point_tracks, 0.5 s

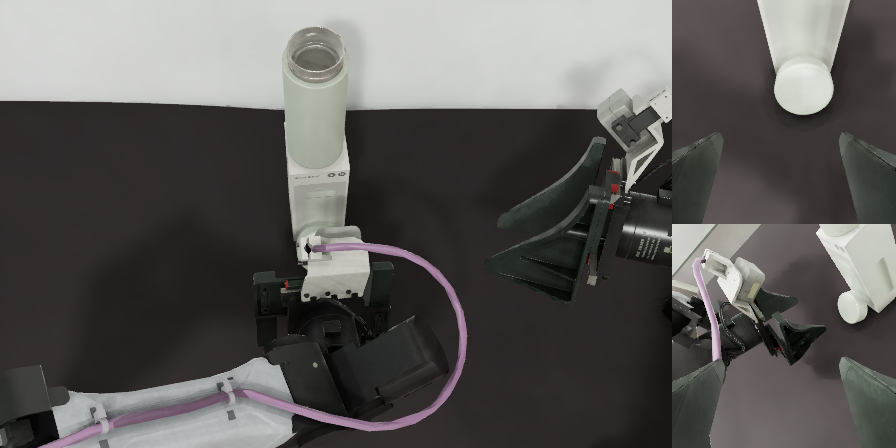R 155 12 656, -94 -21 26, 33 -43 84, 87. L -25 69 801, -16 -66 74, 99 -7 14, 86. Camera 849, 3 -42 -91
0: (645.5, 266.8, 0.625)
1: (498.3, 265.5, 0.611)
2: (513.4, 213.1, 0.701)
10: (329.3, 373.4, 0.713)
11: (360.3, 282.0, 0.809)
12: (265.2, 290.1, 0.793)

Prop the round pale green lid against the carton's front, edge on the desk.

0: (645.5, 266.8, 0.625)
1: (498.3, 265.7, 0.611)
2: (513.4, 212.9, 0.701)
10: (335.0, 369.3, 0.698)
11: (368.1, 274.1, 0.791)
12: (270.6, 284.0, 0.780)
